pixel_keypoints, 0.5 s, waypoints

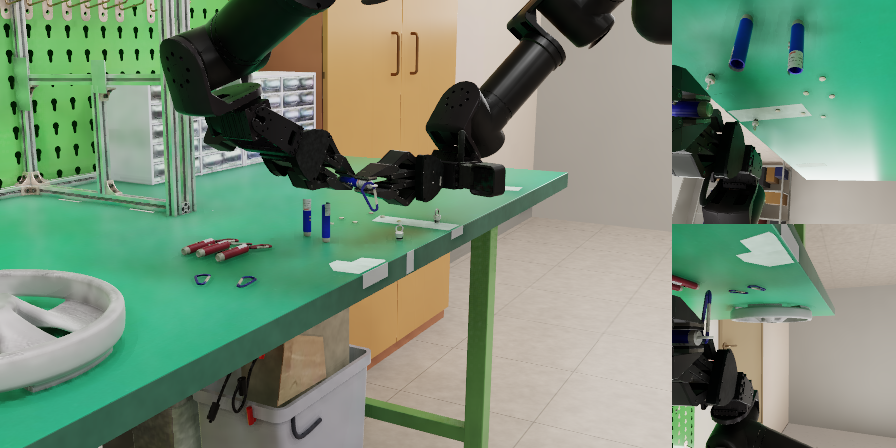R 46 -60 1194, -68 16 -72, 0 -98 -21, 13. L 10 -67 1209, 60 32 73, 33 -93 15, 12. Camera 297, 0 -98 -22

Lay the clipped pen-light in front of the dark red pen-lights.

R580426500531463501531417499 L457386500510420500504446501
